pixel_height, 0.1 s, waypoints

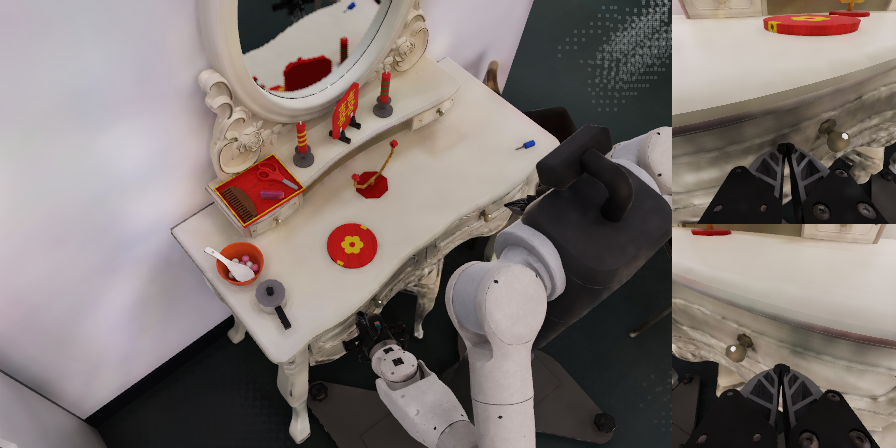R 468 1283 840, -73 54 43, 51 0 86, 0. L 57 1296 533, -28 53 80, 94 0 33, 0. Camera 1357, 0 85 52, 100 0 0

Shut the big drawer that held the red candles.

R511208073501500501500 L360315061501500500500
